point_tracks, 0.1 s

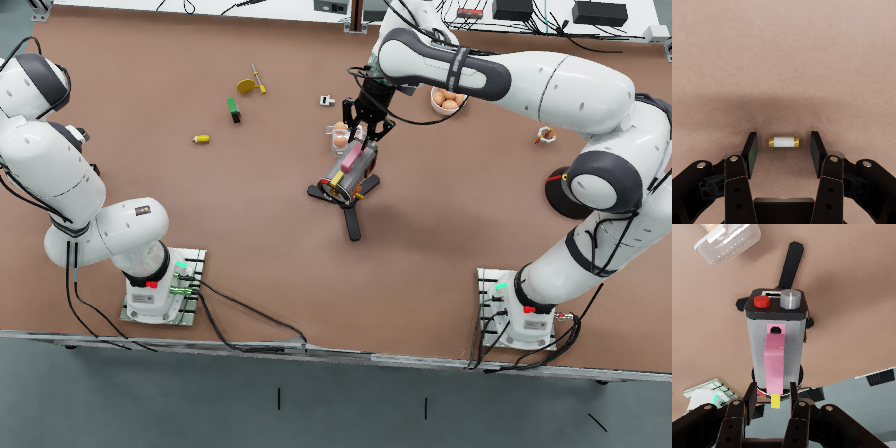R 55 -205 1094, -28 69 67, 84 51 -18, 36. L -794 -135 1397, -1 36 93, 100 1 1, 52. Camera 1276, 1 -36 -93
0: (374.2, 99.7, 1.014)
1: (348.4, 136.5, 1.099)
2: (367.5, 147.3, 1.089)
10: (65.9, 163.2, 1.285)
11: (98.4, 181.8, 1.397)
12: (75.6, 181.6, 1.396)

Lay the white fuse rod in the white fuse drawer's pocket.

0: (374.2, 99.8, 1.014)
1: (348.4, 136.5, 1.099)
2: (367.6, 147.4, 1.089)
10: (65.4, 162.9, 1.281)
11: (98.2, 181.3, 1.393)
12: (75.4, 181.2, 1.393)
